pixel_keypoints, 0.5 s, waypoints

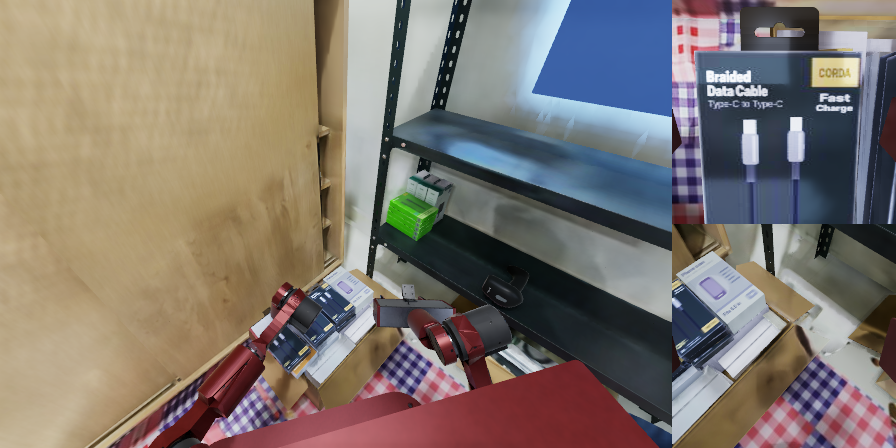R 168 199 703, 2 5 100, 100 2 -2, 92. L -186 332 849, -22 59 77, 69 -46 55, 92. Base. Head -14 40. Camera 1088, 0 -77 -64

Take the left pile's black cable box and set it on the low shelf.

R577634500542614501588616499 L444651524455652520426687522 B500500500
